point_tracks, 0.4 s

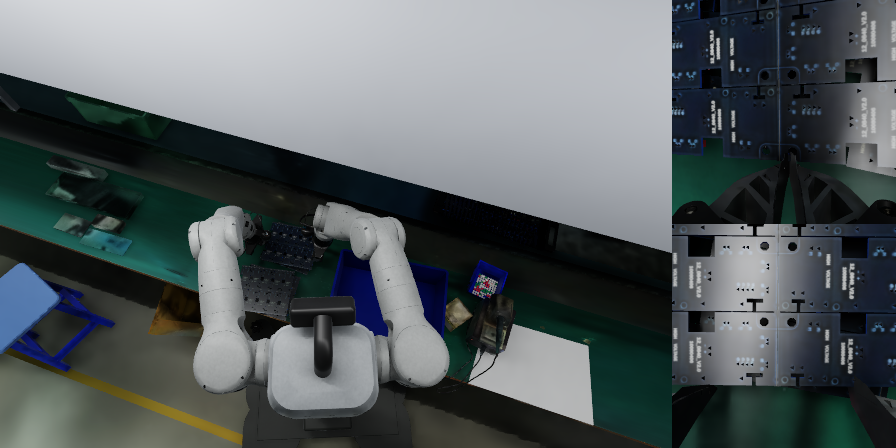R -71 98 1422, -19 44 87, 20 -85 48, 82. L -275 65 1440, 23 27 94, -20 95 -22, 5. Camera 1321, 1 -48 -88
0: (322.7, 236.5, 1.317)
1: (314.6, 261.4, 1.397)
2: (320.6, 237.9, 1.446)
10: (251.7, 233.1, 1.328)
11: (264.7, 243.7, 1.437)
12: (266.2, 237.6, 1.443)

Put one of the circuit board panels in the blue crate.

0: (319.5, 234.7, 1.307)
1: (310.3, 259.5, 1.387)
2: (316.6, 235.8, 1.436)
10: (254.2, 232.6, 1.322)
11: (268.1, 242.9, 1.430)
12: (269.5, 237.1, 1.435)
